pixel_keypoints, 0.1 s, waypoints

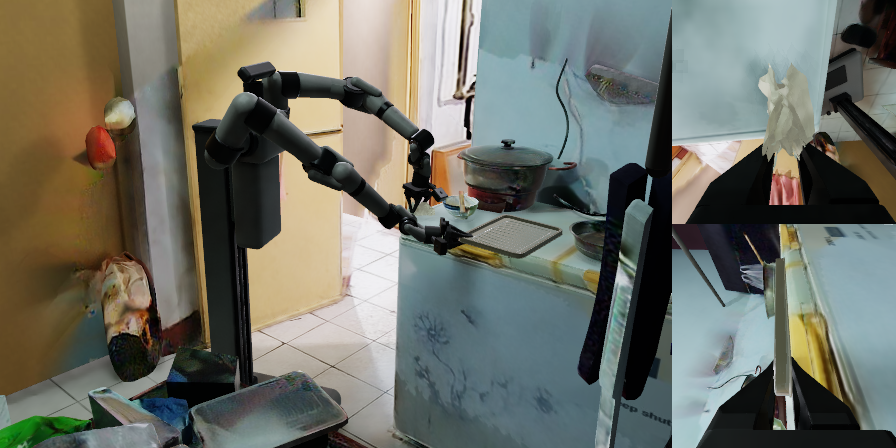R 405 44 1952, 99 9 -8, -5 94 35, 14. L 267 -50 2164, -12 89 44, -75 21 -63, 24. Camera 726, 0 -94 -34

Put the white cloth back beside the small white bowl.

R591517503631519505630527502 L585429499577478503581476496
